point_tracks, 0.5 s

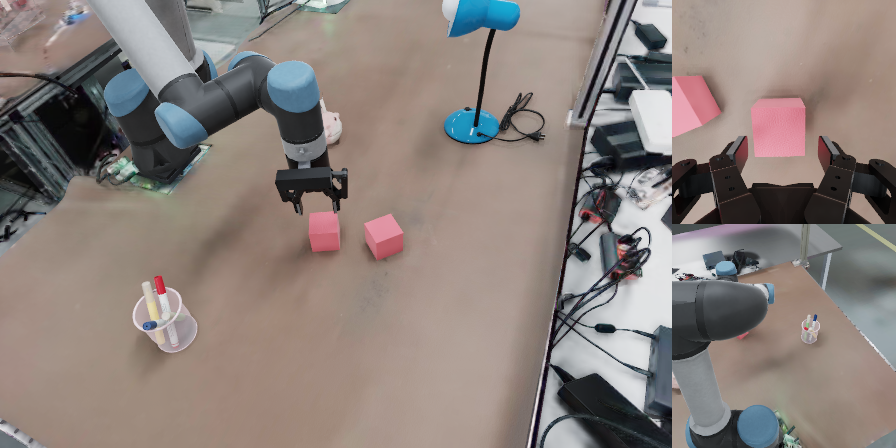R -37 -34 893, 10 64 76, -99 5 9, 62. Camera 762, -11 -65 -76
0: (308.7, 162.9, 0.802)
1: (337.9, 206.0, 0.889)
2: (297.6, 208.3, 0.897)

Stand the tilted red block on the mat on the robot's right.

0: (311.0, 166.3, 0.810)
1: (345.2, 208.1, 0.897)
2: (294.4, 211.4, 0.906)
